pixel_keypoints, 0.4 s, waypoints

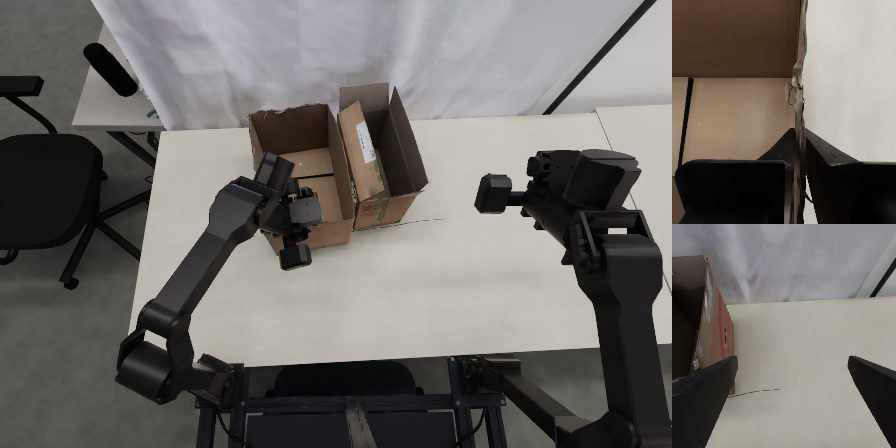R 327 -83 586, -1 -51 86, 100 1 2, 86. L -67 11 715, 40 18 90, 19 94 -28, 3. Camera 848, 0 -35 -94

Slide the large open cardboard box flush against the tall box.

R716479499 L442486506472507507471497504
